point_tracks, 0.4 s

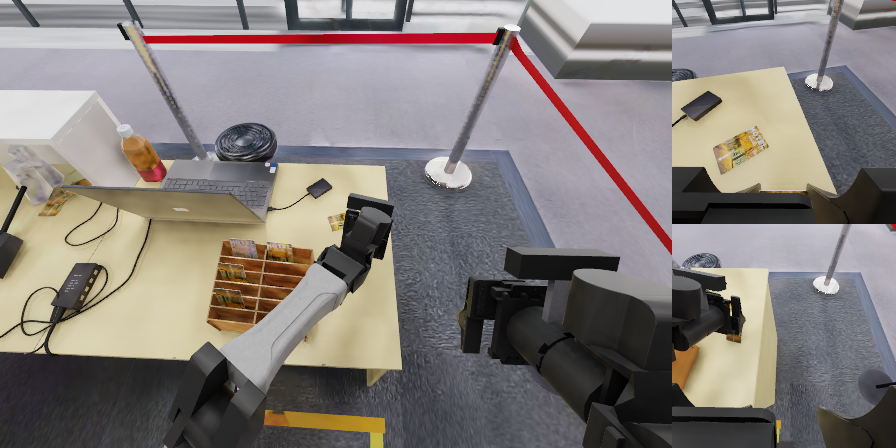R 224 144 403, 4 -20 98, 100 2 -4, 74. L 75 38 691, 23 -37 90, 96 23 -15, 51. Camera 644, 0 -57 -82
0: (545.3, 384.2, 0.286)
1: (455.4, 320.3, 0.405)
2: (519.8, 322.3, 0.402)
10: (357.8, 262.5, 0.583)
11: (379.2, 242.4, 0.686)
12: (351.7, 235.7, 0.697)

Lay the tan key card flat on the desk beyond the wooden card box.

0: (545.3, 384.1, 0.286)
1: (455.4, 320.4, 0.405)
2: (519.7, 322.4, 0.402)
10: (359.0, 265.7, 0.610)
11: (378.6, 246.0, 0.713)
12: (354.2, 239.9, 0.723)
